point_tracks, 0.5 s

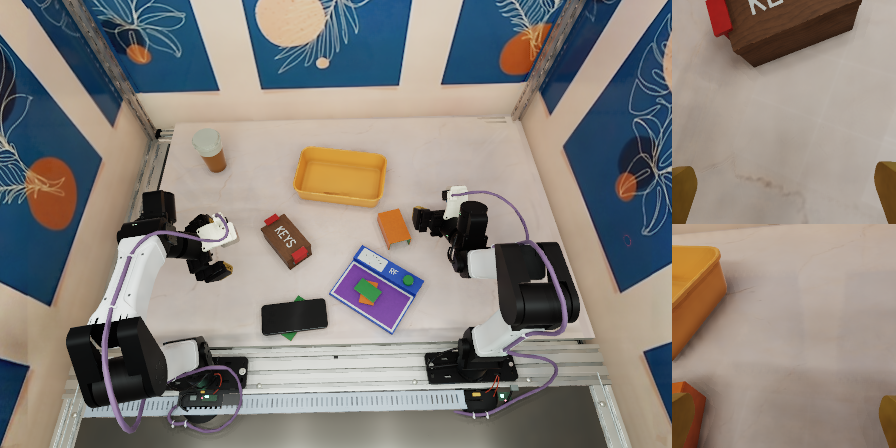R 265 -38 1046, -20 -52 83, 98 -7 20, 93. L -271 60 937, 44 13 89, 38 87 -31, 92. Camera 961, -2 -51 -86
0: (457.5, 234.1, 0.946)
1: (416.5, 210.7, 1.035)
2: (456.4, 208.1, 1.057)
10: (181.0, 245.6, 0.830)
11: (228.1, 271.2, 0.919)
12: (214.0, 228.8, 0.954)

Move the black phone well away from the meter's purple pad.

0: (457.5, 234.1, 0.946)
1: (416.5, 210.6, 1.035)
2: (456.4, 208.0, 1.057)
10: (251.1, 284.0, 0.818)
11: (281.4, 320.6, 0.895)
12: (271.4, 275.6, 0.949)
